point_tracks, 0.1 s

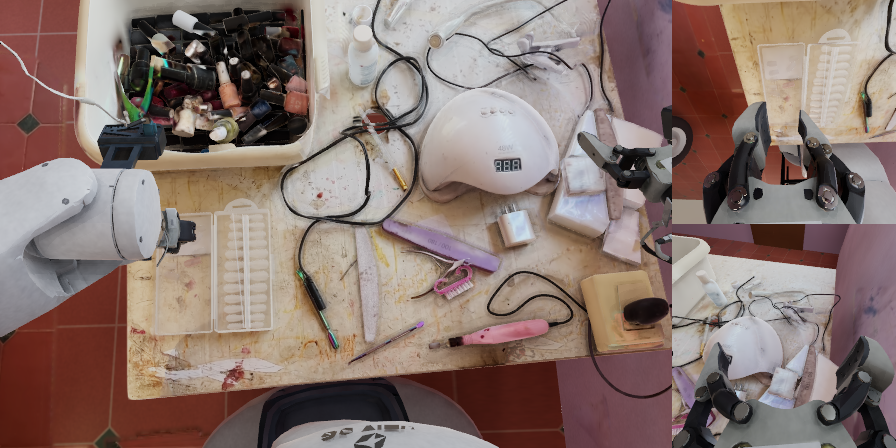R 348 -130 723, -32 -79 51, 94 -32 10, 126. L -211 15 749, -2 9 100, 100 -3 2, 31. Camera 853, 0 -26 -96
0: (689.4, 192.3, 0.661)
1: (571.7, 133.8, 0.716)
2: (681.2, 97.1, 0.730)
10: (136.1, 228.3, 0.630)
11: (186.8, 235.5, 0.750)
12: (145.3, 236.9, 0.749)

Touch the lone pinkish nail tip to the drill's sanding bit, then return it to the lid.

10: (150.4, 247.5, 0.662)
11: (196.8, 246.7, 0.782)
12: (157.6, 250.9, 0.781)
